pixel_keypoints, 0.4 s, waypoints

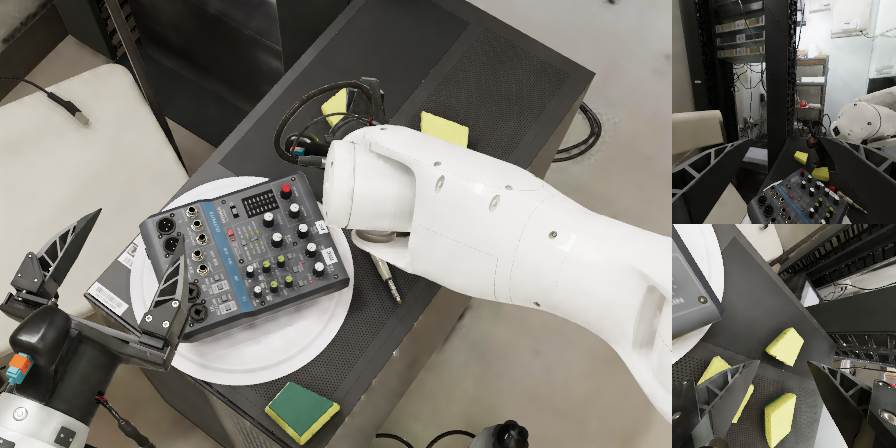R 27 -106 977, -8 -30 95, 11 -95 -29, 59. L -173 14 715, 33 -85 40, 94 28 -19, 79. Camera 902, 0 -43 -90

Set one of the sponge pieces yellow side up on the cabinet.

R535390479511414484539293478
